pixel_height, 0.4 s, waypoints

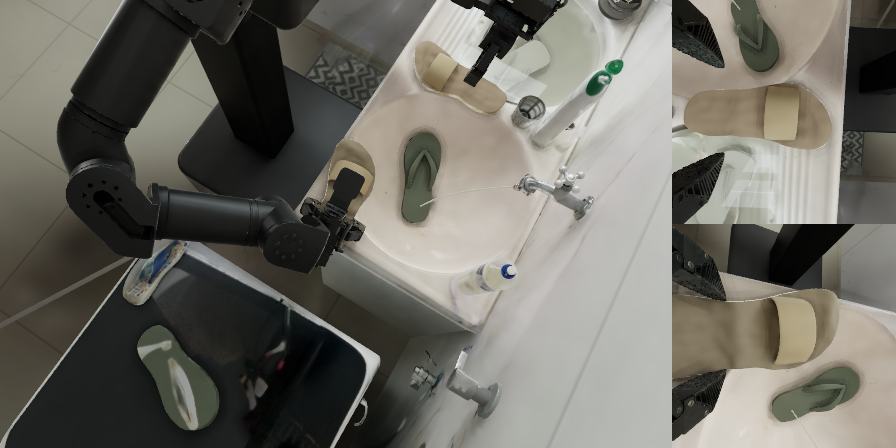R 13 983 294, 12 88 46, 89 10 -44, 81. L 325 902 616, -9 99 10, 49 -4 87, 95. Camera 996, 1 96 26, 100 -1 0

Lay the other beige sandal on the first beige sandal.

R339209037504503500484 L470068104487498500499
